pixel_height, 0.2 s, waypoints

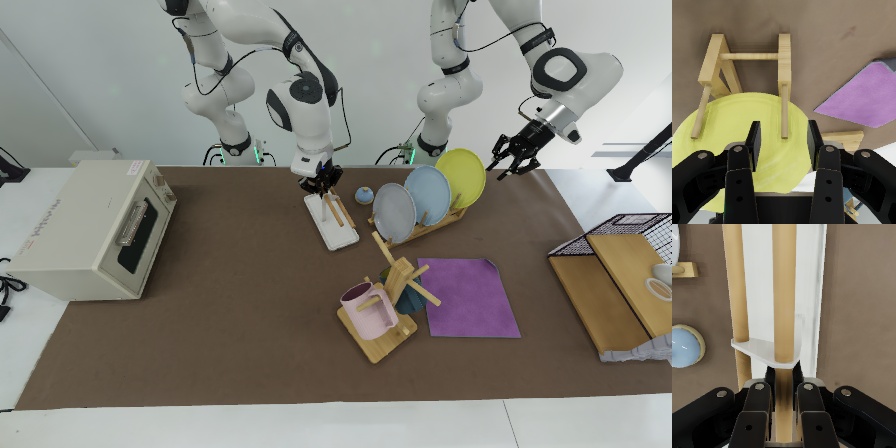R -22 660 591, 9 100 4, -91 10 -41, 14. L 494 597 633, -52 82 -25, 43 0 -90, 41. Camera 792, 2 81 59, 100 -3 0

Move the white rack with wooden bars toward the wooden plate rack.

R326198119500500500487 L496172195500500500501
